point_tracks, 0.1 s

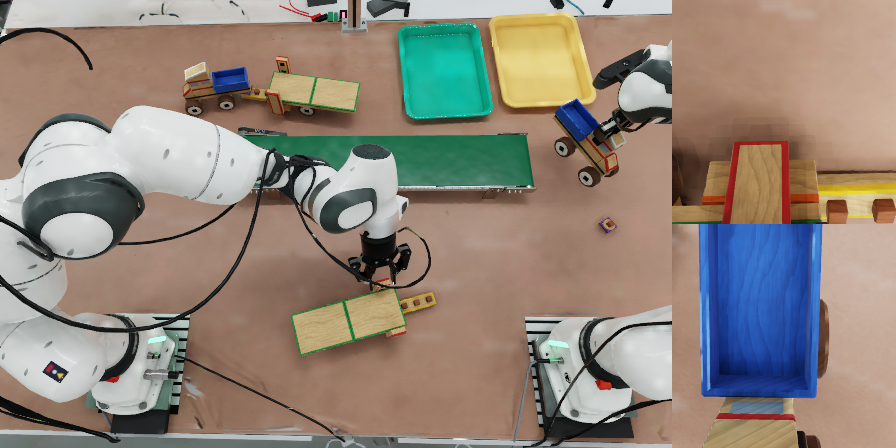R 630 -205 936, 5 31 95, 88 -46 11, 32. L 107 137 933, 13 76 64, 97 -24 9, 53. Camera 1024, -4 -31 -95
0: (638.5, 106.5, 0.822)
1: (595.2, 141.7, 0.933)
2: (613.1, 132.0, 0.939)
10: (378.9, 245.5, 0.856)
11: (396.6, 278.6, 0.937)
12: (366.8, 286.4, 0.930)

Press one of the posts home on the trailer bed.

0: (638.5, 106.5, 0.822)
1: (600.7, 138.7, 0.935)
2: (607.6, 134.9, 0.937)
10: (377.7, 247.0, 0.860)
11: (395.4, 278.3, 0.944)
12: (365.8, 286.4, 0.937)
